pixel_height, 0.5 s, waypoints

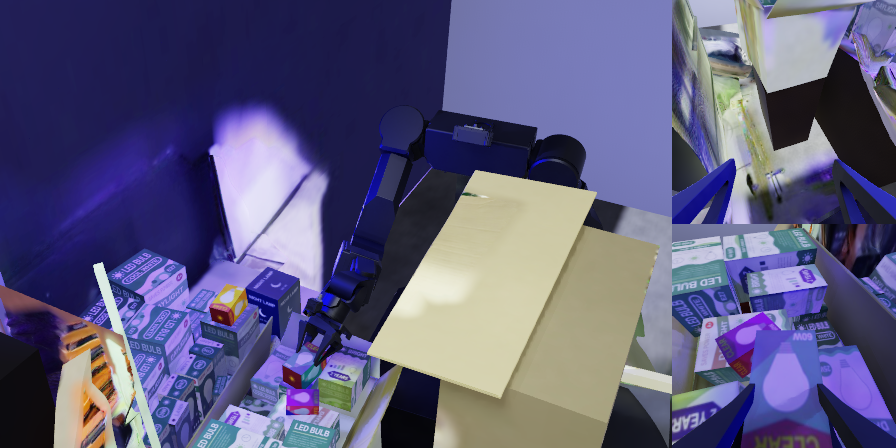R -60 1151 1188, -50 53 -69, -81 0 59, 41. L 316 1255 1494, -65 45 -61, -68 1 73, 74. Base. Camera 1427, 0 56 83, 100 0 0

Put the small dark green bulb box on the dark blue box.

R311317342491482508495 L463301172500500500501 B500500501
